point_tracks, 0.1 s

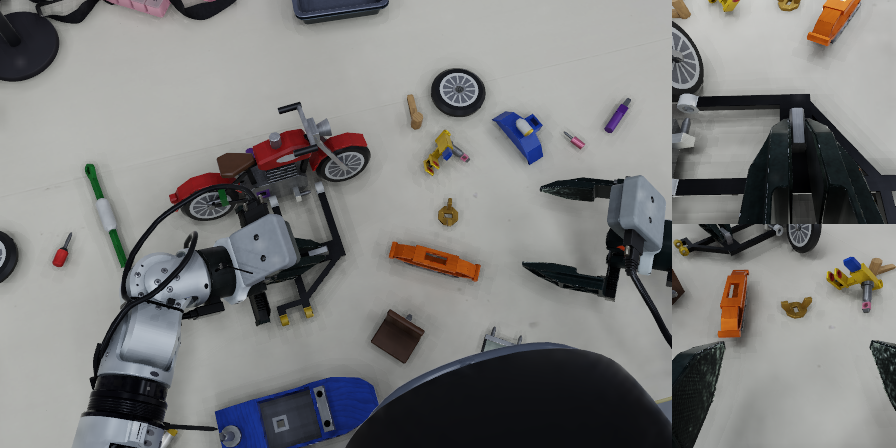R 210 3 666, -89 -15 44, 31 -89 32, 82. L -23 31 688, 81 -14 57, 31 93 -21, 8. Camera 684, 0 -34 -94
0: (675.0, 246.4, 0.614)
1: (532.6, 273.5, 0.650)
2: (553.3, 183.4, 0.683)
10: (208.6, 274.4, 0.619)
11: (318.0, 265.9, 0.685)
12: (310.0, 240.9, 0.691)

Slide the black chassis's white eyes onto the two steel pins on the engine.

0: (675.0, 246.4, 0.614)
1: (532.6, 273.5, 0.650)
2: (553.3, 183.3, 0.683)
10: (206.8, 276.0, 0.619)
11: (315.5, 263.7, 0.685)
12: (309.7, 245.8, 0.690)
